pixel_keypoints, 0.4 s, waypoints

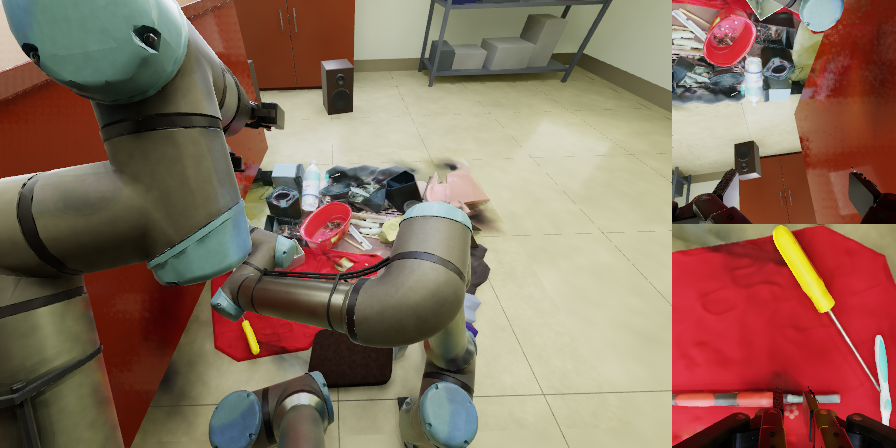R -256 209 885, -2 67 74, -100 -5 3, 19. L -159 -171 438, -12 -22 97, -99 -4 -13, 88. Camera 889, -2 -68 -73

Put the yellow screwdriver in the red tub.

R406609472417635476408640463 L383323501
